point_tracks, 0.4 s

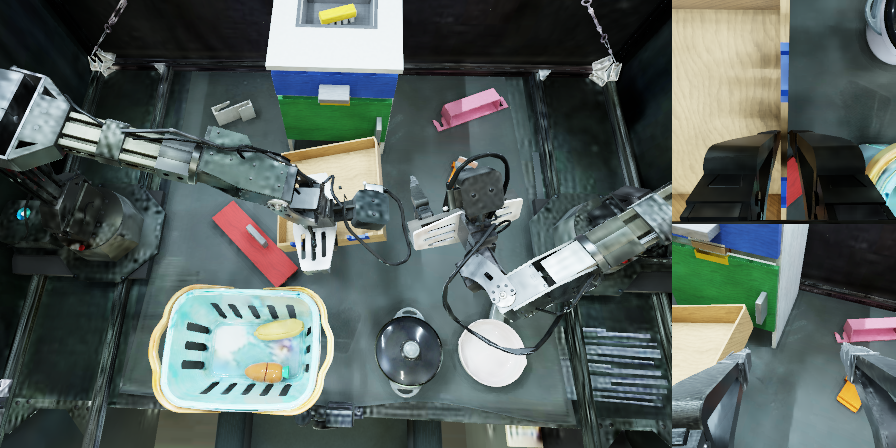R 153 -73 605, -22 -76 61, 96 -29 -1, 64. L -13 30 677, 27 34 90, 3 93 -36, 5. Camera 777, -1 -34 -94
0: (470.9, 237.6, 0.532)
1: (410.5, 183.5, 0.605)
2: (463.5, 167.4, 0.604)
10: (304.1, 216.0, 0.569)
11: (328.5, 248.4, 0.673)
12: (328.2, 234.6, 0.682)

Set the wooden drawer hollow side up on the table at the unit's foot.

0: (496.2, 236.2, 0.521)
1: (430.1, 186.6, 0.601)
2: (483.0, 170.2, 0.602)
10: (313.9, 218.9, 0.581)
11: (332.6, 249.9, 0.687)
12: (332.2, 238.9, 0.694)
